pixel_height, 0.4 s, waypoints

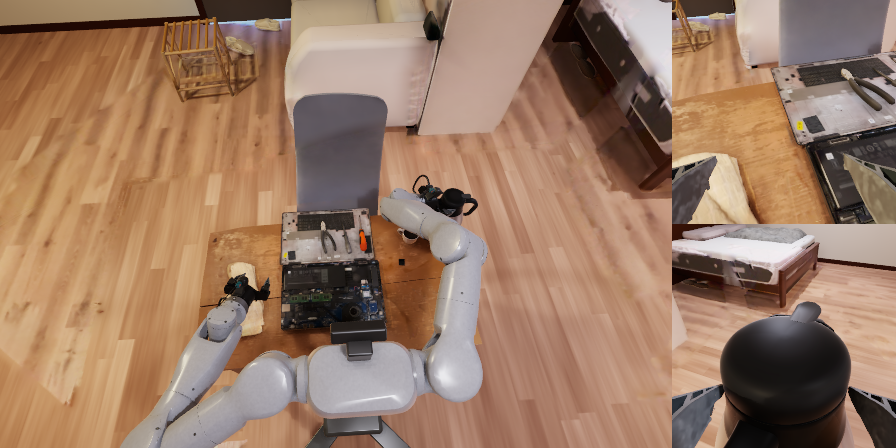R 383 1063 700, 84 44 33, 37 -2 -93, 79. L -294 1120 432, 14 57 81, 98 0 -18, 83. Camera 1285, -2 87 50, 100 2 0

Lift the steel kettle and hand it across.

R451196246502500500456
